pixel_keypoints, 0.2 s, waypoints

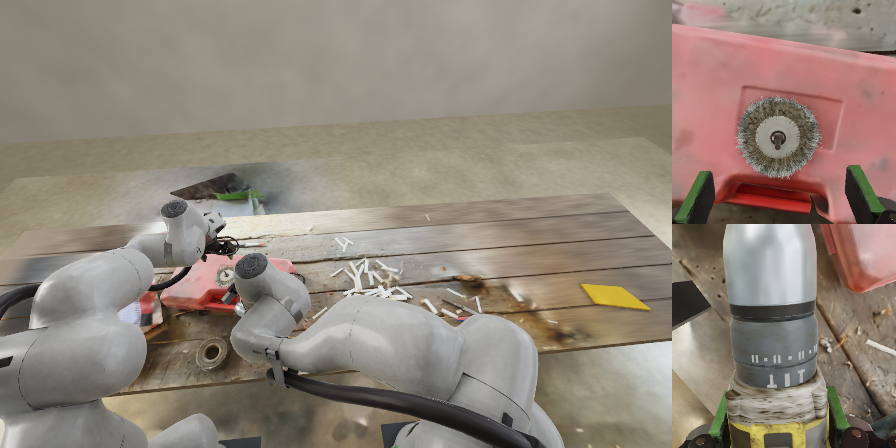R -197 301 858, -6 64 77, 43 -68 60, 58. L -435 127 1060, -1 50 87, 100 -8 6, 86. Camera 1083, -1 -67 -74

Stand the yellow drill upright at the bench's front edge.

R428632525429664536436648509 L371530500398549500369553500
